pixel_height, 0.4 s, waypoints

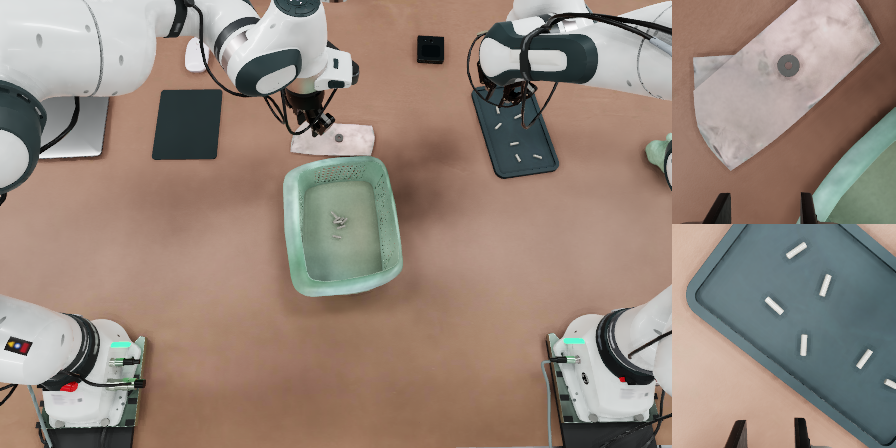R 359 899 638, 4 100 1, 75 -2 -67, 30. L -64 884 558, 0 100 2, 71 1 -70, 42. Camera 1035, 0 94 35, 100 1 0

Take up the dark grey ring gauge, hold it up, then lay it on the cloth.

R521103141499540505501 L330128096497488500499
